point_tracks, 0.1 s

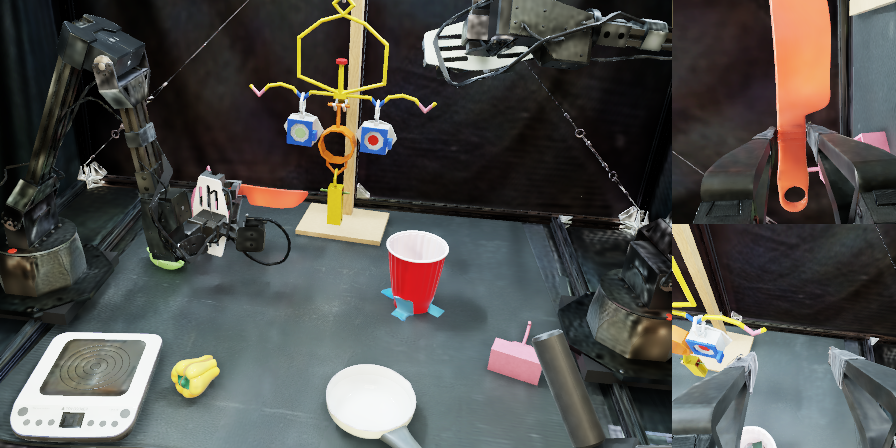R 193 -232 937, 0 -3 100, 100 -5 -1, 53. L -181 -60 1159, 38 -44 81, -8 86 50, 21. Camera 618, 4 -88 -47
0: (484.2, 47.6, 0.817)
1: (440.9, 69.3, 0.938)
2: (490.2, 66.7, 0.937)
10: (201.4, 219.8, 1.062)
11: (237.6, 201.3, 1.169)
12: (237.7, 181.7, 1.149)

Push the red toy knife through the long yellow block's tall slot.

0: (484.2, 47.7, 0.817)
1: (441.0, 69.4, 0.937)
2: (490.1, 66.9, 0.937)
10: (200.1, 221.1, 1.082)
11: (238.9, 198.8, 1.183)
12: (238.8, 189.3, 1.173)
